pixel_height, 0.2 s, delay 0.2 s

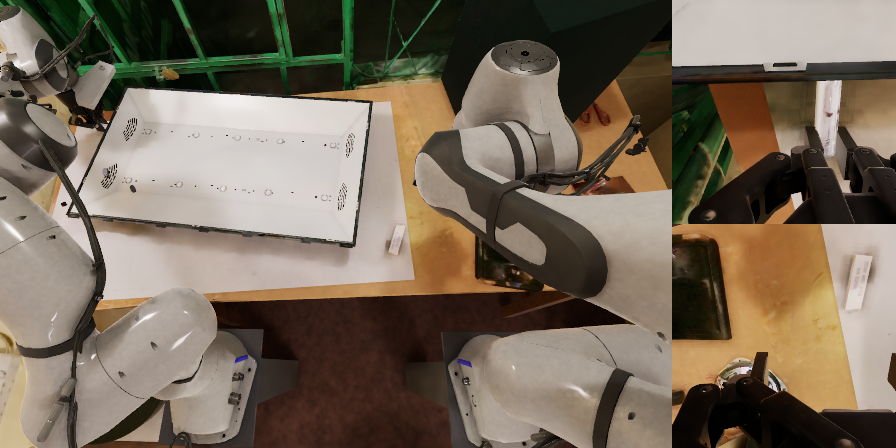R 198 636 310, 1 100 -2, -97 1 23, 89. L -714 804 647, -7 100 -2, -16 -3 -99, 18. Camera 833, -4 93 38, 100 4 0

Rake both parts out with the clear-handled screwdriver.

R416213133484507505489 L105136023503503492482
